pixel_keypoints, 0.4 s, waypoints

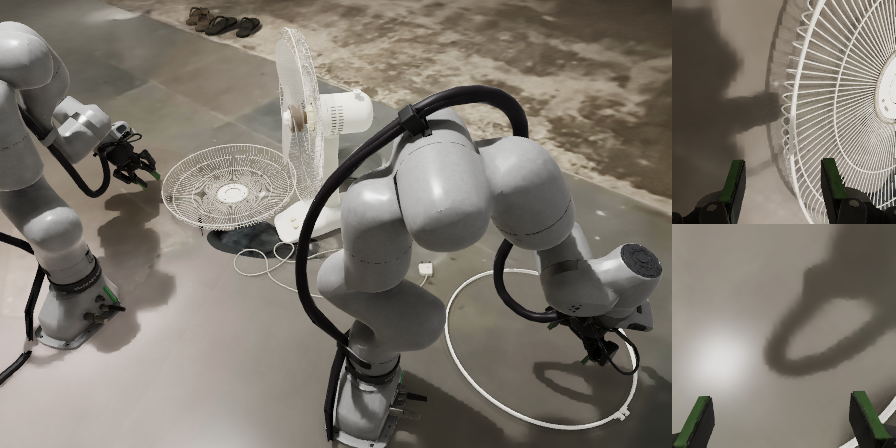R 524 270 1003, 5 61 79, 51 66 -55, 90. L -622 -145 1492, 49 58 65, 85 -47 -23, 54. Camera 1008, 0 -73 -68

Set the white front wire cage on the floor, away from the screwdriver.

R792748473749750474788827450 L288398500327423499308443501
